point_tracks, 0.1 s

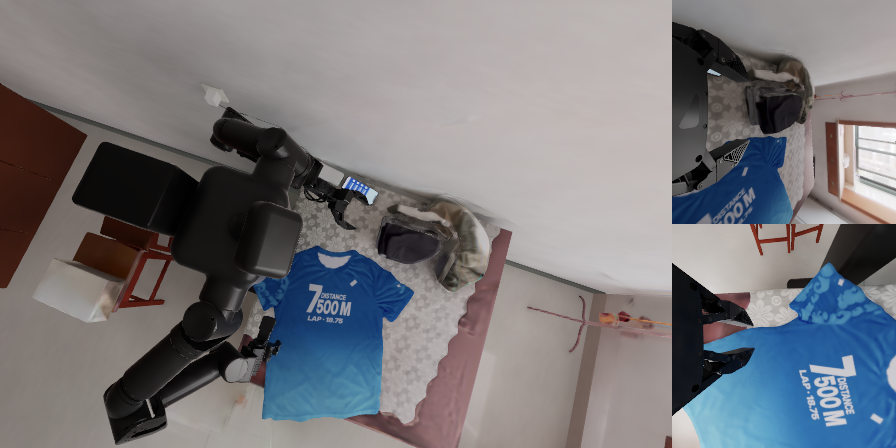R -261 471 1233, 4 17 99, 95 31 -9, 42. L 111 -22 1237, 72 47 51, -46 87 -15, 103. Camera 1406, 1 -18 -98
0: (262.8, 348.3, 1.114)
1: (263.8, 338.7, 1.235)
2: (278.2, 344.1, 1.230)
10: (342.4, 203.5, 1.176)
11: (356.7, 231.9, 1.228)
12: (370.4, 205.3, 1.246)

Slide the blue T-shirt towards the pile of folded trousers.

0: (261.8, 344.3, 1.140)
1: (262.2, 336.1, 1.260)
2: (275.9, 340.3, 1.257)
